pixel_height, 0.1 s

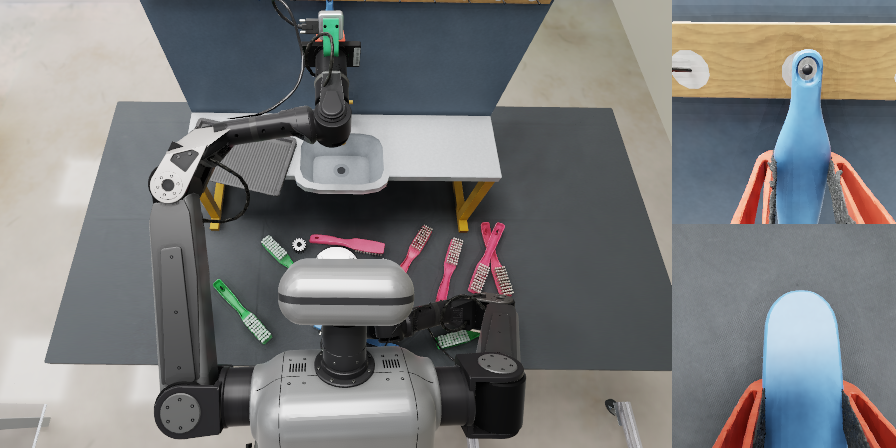R 8 1145 205, -57 80 17, 29 0 96, 36. L -4 570 671, -1 2 100, 100 0 1, 26. Camera 1172, 1 91 41, 100 -1 0

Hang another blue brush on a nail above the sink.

R334323054498502500464 L330026599500500500474
